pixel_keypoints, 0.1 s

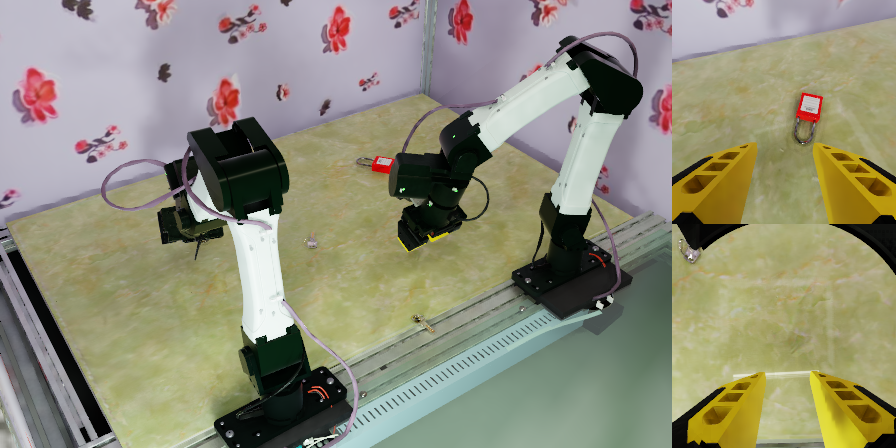R 160 30 1379, -19 58 79, 84 -33 44, 45. L -279 4 1403, -28 8 96, 95 -15 29, 57. Camera 900, 0 -81 -59

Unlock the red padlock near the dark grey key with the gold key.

R599478479574555476600536475 L362484512380493510342500515
